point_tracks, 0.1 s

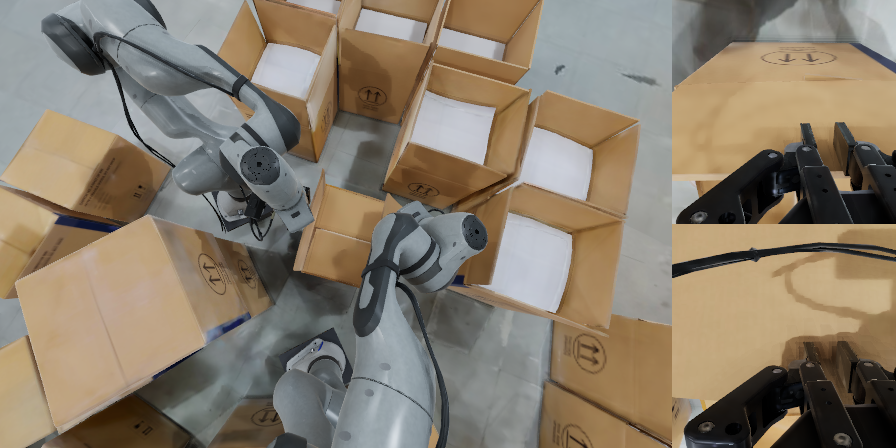R 159 49 777, -29 10 95, -27 95 -18, 19. L -95 -25 753, 11 22 97, 27 -95 18, 20. Camera 1204, 0 -19 -98
0: (407.4, 237.4, 0.663)
1: (387.4, 233.5, 0.781)
2: (384.5, 245.3, 0.774)
10: (294.6, 204.2, 0.637)
11: (307.0, 209.8, 0.757)
12: (303.3, 221.9, 0.750)

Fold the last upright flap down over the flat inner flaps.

0: (400.6, 237.7, 0.695)
1: (381.2, 233.4, 0.811)
2: (378.5, 244.8, 0.804)
10: (303.8, 207.3, 0.646)
11: (317.3, 212.9, 0.764)
12: (313.7, 224.8, 0.757)
